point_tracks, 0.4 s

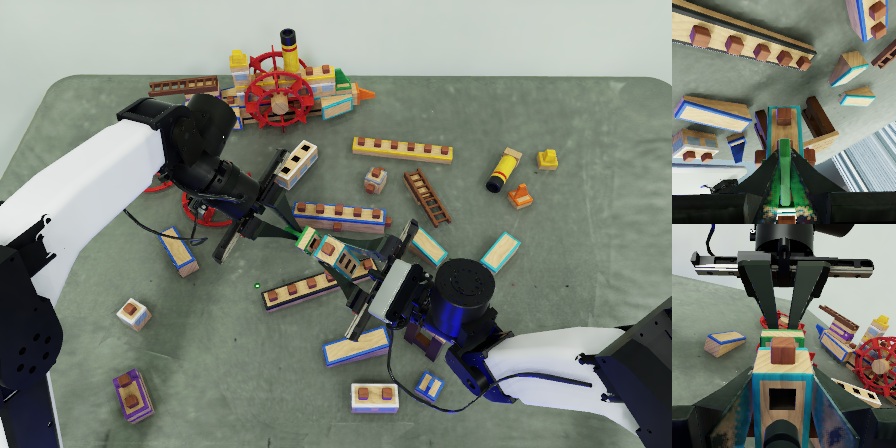R -4 39 654, -83 -42 37, 50 -85 14, 31. L -55 14 679, 70 50 51, 51 -85 14, 6. Camera 715, 0 -57 -82
0: (413.5, 296.7, 0.609)
1: (323.3, 270.3, 0.650)
2: (342.7, 236.8, 0.657)
10: (224.7, 187.1, 0.618)
11: (300.7, 226.2, 0.681)
12: (291.1, 242.1, 0.677)

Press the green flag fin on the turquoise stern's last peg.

0: (413.5, 296.7, 0.609)
1: (329.3, 260.1, 0.652)
2: (336.8, 247.0, 0.655)
10: (229.1, 188.8, 0.617)
11: (303.9, 229.4, 0.680)
12: (296.4, 241.9, 0.677)
